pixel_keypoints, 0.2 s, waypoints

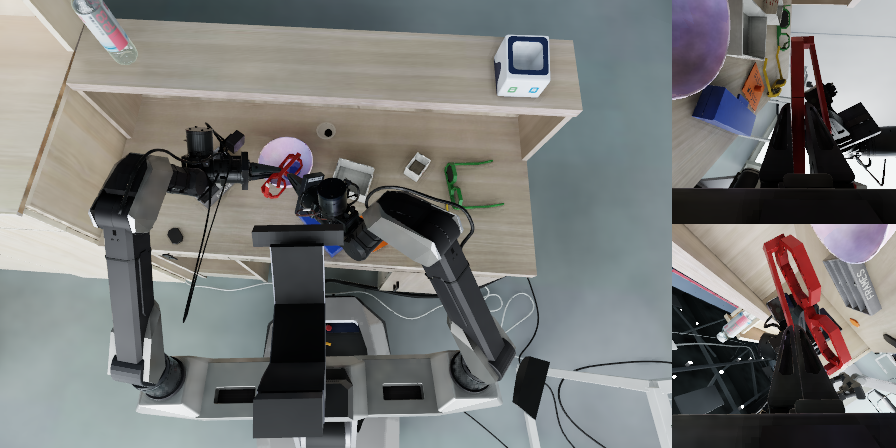R -102 -108 883, -60 -60 53, -25 77 59, 0. L -150 -128 916, 96 -4 26, 23 -34 -91, 10. Camera 1002, -1 -30 -95

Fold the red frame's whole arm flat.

R477492476448441476446452477 L388422500439418505438424495
